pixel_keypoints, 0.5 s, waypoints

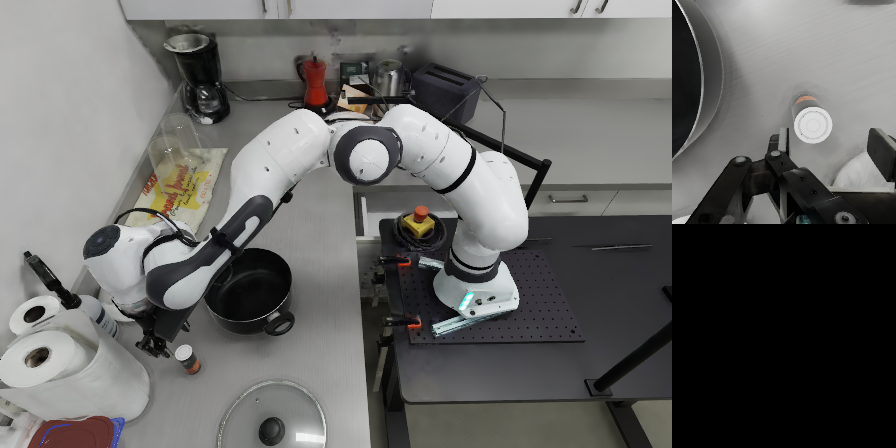R -364 268 899, 10 71 70, -33 69 -65, 63. Camera 1000, 0 -68 -73

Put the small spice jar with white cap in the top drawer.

R333663590363676582341724582
